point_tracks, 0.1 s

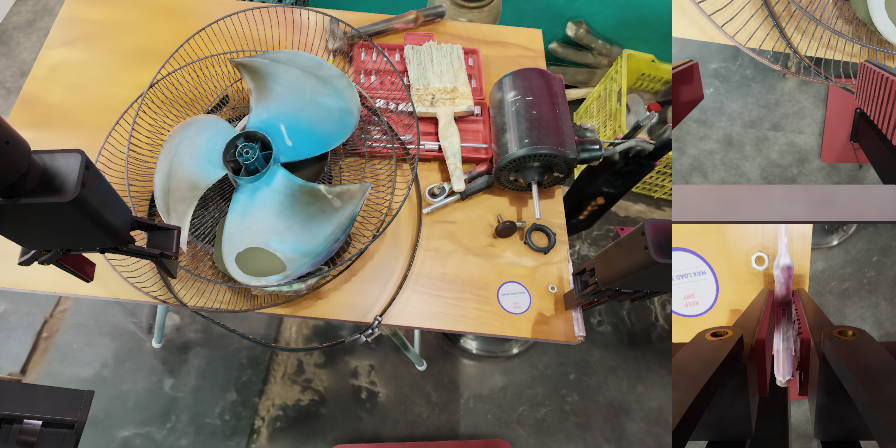R 329 104 624, -3 40 92, 100 7 0, 10. L -233 55 529, -1 41 91, 100 -4 3, 86. Camera 643, 3 -41 -91
0: (634.0, 274.1, 0.513)
1: (567.9, 299.5, 0.624)
2: (589.8, 301.1, 0.624)
10: (81.6, 230.0, 0.419)
11: (179.6, 269.6, 0.530)
12: (86.7, 273.7, 0.527)

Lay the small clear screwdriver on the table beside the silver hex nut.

0: (635.7, 274.7, 0.514)
1: (572.8, 300.6, 0.624)
2: (587.5, 301.8, 0.624)
10: (84.3, 230.3, 0.420)
11: (181.5, 269.8, 0.531)
12: (88.9, 273.8, 0.528)
